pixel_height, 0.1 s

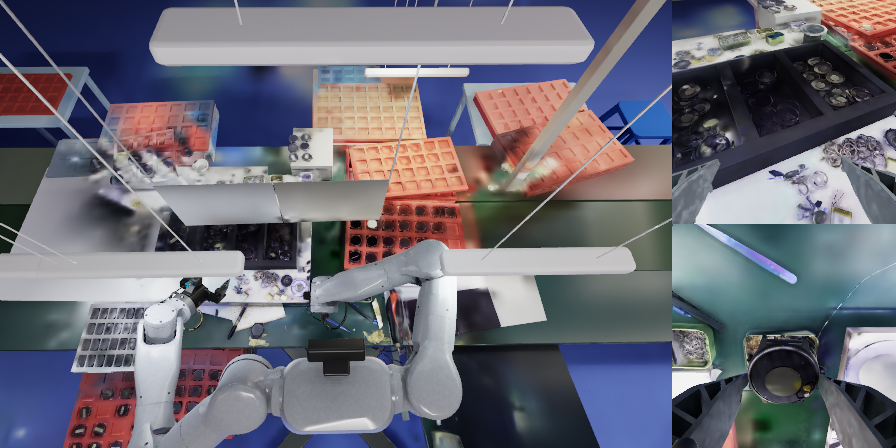R -28 1193 319, -4 97 26, -100 -4 1, 46. L -388 1110 359, 31 58 75, 93 -1 -38, 83. Camera 1315, 1 89 45, 100 -1 0

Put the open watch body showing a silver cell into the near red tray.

R336277111504501501455
